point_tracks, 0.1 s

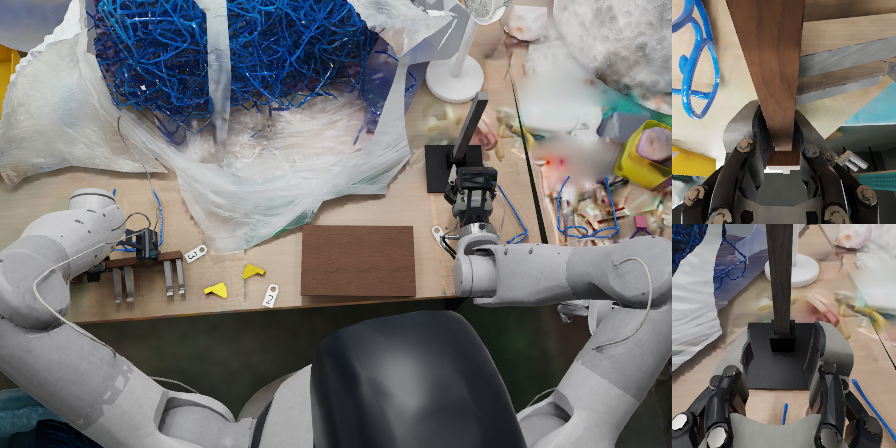R 271 -115 1150, -1 -87 50, 100 0 1, 49. L -497 92 1140, -35 39 85, 16 92 -36, 17. Camera 1144, 0 -34 -94
0: (473.8, 218.8, 1.091)
1: (449.7, 168.9, 1.150)
2: (482.8, 168.8, 1.151)
10: (92.9, 248.0, 1.038)
11: (94.5, 277.5, 1.133)
12: (94.4, 260.3, 1.147)

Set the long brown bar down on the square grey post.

0: (473.9, 218.7, 1.091)
1: (449.5, 168.9, 1.150)
2: (483.0, 168.8, 1.151)
10: (84.4, 240.9, 1.001)
11: (86.6, 267.4, 1.100)
12: (86.5, 257.9, 1.107)
